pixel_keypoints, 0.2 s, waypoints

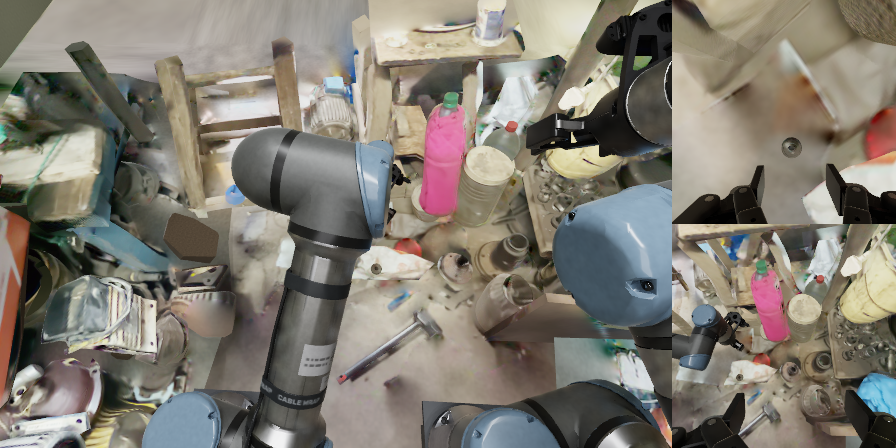R 319 -104 509, 7 4 100, 100 5 -7, 87. L 115 -18 1161, 3 50 87, 79 52 -33, 58. Camera 1078, -3 -50 -87

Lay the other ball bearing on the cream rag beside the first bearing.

L538467524546507522526488522
